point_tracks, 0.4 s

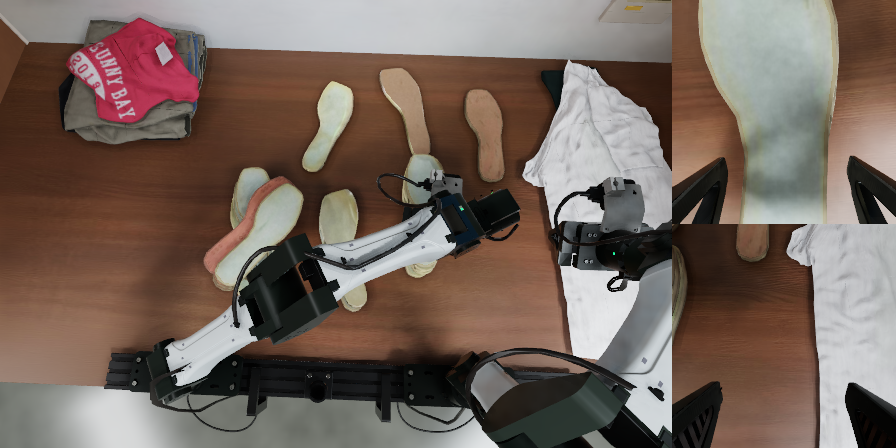R 395 22 648, 0 -15 99, 100 3 0, 81. L 184 -1 783, 4 -11 99, 99 12 -3, 79. Camera 810, 0 -31 -95
0: (632.4, 254.1, 0.529)
1: (547.5, 236.4, 0.648)
2: (609.3, 238.3, 0.648)
10: (443.5, 231.0, 0.663)
11: (454.6, 226.6, 0.781)
12: (404.5, 220.5, 0.784)

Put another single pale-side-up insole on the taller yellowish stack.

0: (632.6, 254.2, 0.529)
1: (547.8, 236.4, 0.648)
2: (609.0, 238.2, 0.648)
10: (448.3, 212.9, 0.615)
11: (463.1, 209.0, 0.730)
12: (408.5, 203.8, 0.737)
